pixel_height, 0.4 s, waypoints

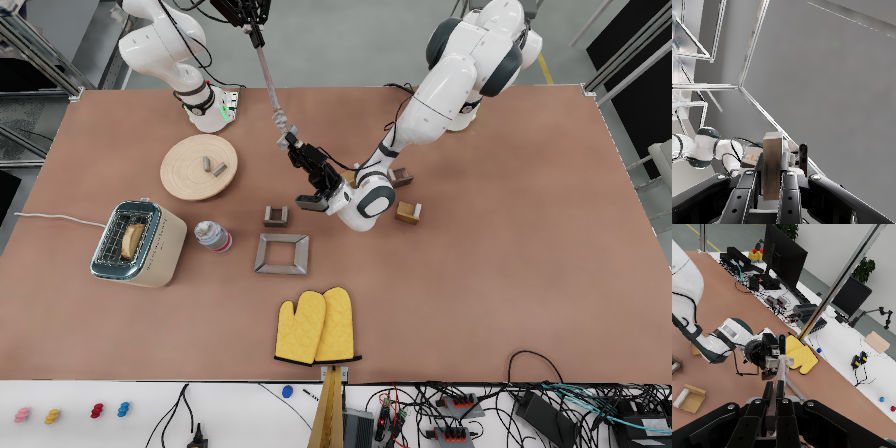R -169 383 556, 32 59 -74, -70 -38 -61, 8. L -120 525 418, -57 -74 35, 64 -67 -38, 18. Camera 931, -1 94 35, 100 1 0

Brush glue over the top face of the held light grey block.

R262037541502502497492 L288138406500500499483
